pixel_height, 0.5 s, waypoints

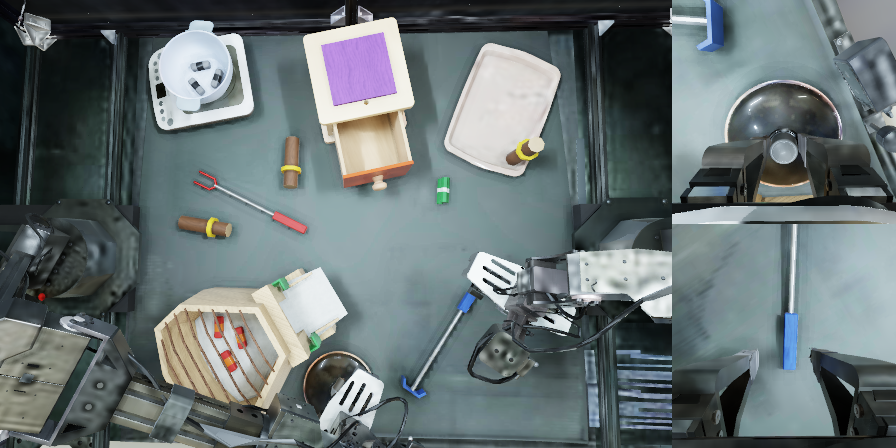R 221 641 -60, -16 96 -21, -84 -2 54, 42. L -13 664 -220, 2 100 -1, -50 0 -87, 24. Camera 702, -3 100 9, 100 3 0

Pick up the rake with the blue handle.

R487297061500500500499 L338389024502500504522
